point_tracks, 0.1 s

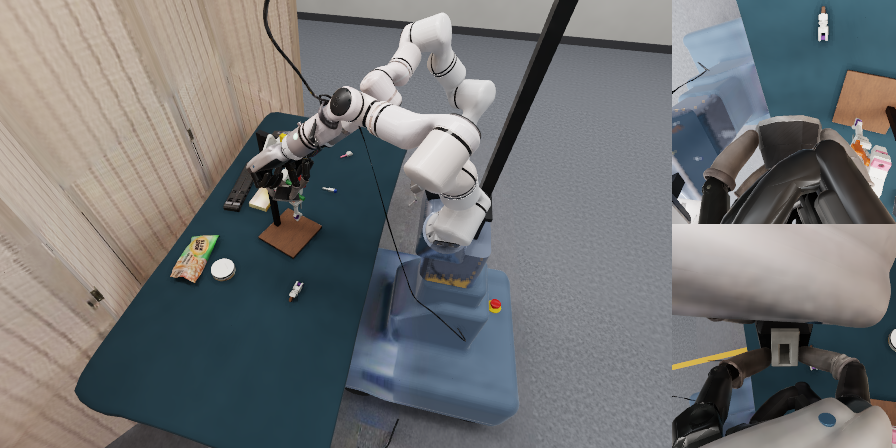R -111 -88 925, -14 99 10, -86 -17 48, 22, tips 14 96 117, 4 119 150, -8 77 94, -25 82 78, -43 76 77. L -126 -72 896, 31 60 74, -85 -17 50, 50, tips 21 91 123, 44 134 144, 34 76 79, 51 74 70, 61 81 51. Camera 1053, 0 -64 -76
0: (297.9, 140.4, 0.913)
1: (298.5, 189.9, 0.915)
2: (285.0, 187.9, 0.935)
3: (0.014, 0.096, 0.117)
4: (0.004, 0.119, 0.150)
5: (-0.008, 0.077, 0.094)
6: (-0.025, 0.082, 0.078)
7: (-0.043, 0.076, 0.077)
10: (261.1, 158.2, 0.807)
11: (272.9, 192.5, 0.913)
12: (295.4, 196.3, 0.878)
13: (0.021, 0.091, 0.123)
14: (0.044, 0.134, 0.144)
15: (0.034, 0.076, 0.079)
16: (0.051, 0.074, 0.070)
17: (0.061, 0.081, 0.051)

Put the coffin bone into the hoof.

0: (297.4, 141.1, 0.913)
1: (293.6, 189.8, 0.911)
2: (287.3, 189.0, 0.922)
3: (0.014, 0.095, 0.117)
4: (0.004, 0.118, 0.149)
10: (262.2, 158.5, 0.810)
11: (282.1, 193.8, 0.903)
12: (288.5, 194.9, 0.893)
13: (0.022, 0.091, 0.123)
14: (0.044, 0.133, 0.144)
